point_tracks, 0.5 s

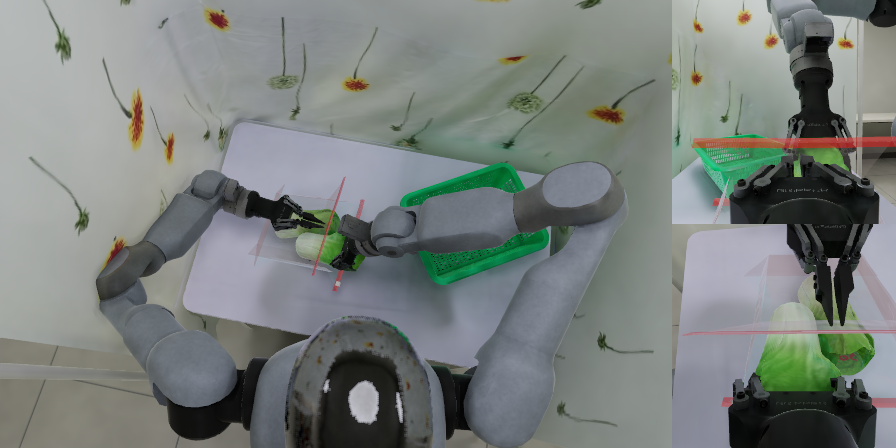R -6 69 1206, -42 17 89, 29 -91 31, 65. L -38 1 1159, 96 27 -10, -29 90 -31, 9. Camera 1280, 1 -32 -95
0: (354.9, 244.7, 1.099)
1: (328.7, 266.0, 1.193)
2: (338.3, 235.7, 1.219)
10: (275.3, 211.2, 1.171)
11: (319.0, 229.6, 1.154)
12: (322.6, 219.1, 1.163)

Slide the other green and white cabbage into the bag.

0: (344.5, 243.1, 1.114)
1: (321.7, 256.9, 1.213)
2: (326.8, 241.3, 1.227)
10: (275.2, 211.1, 1.171)
11: (319.5, 227.9, 1.156)
12: (322.0, 220.6, 1.162)
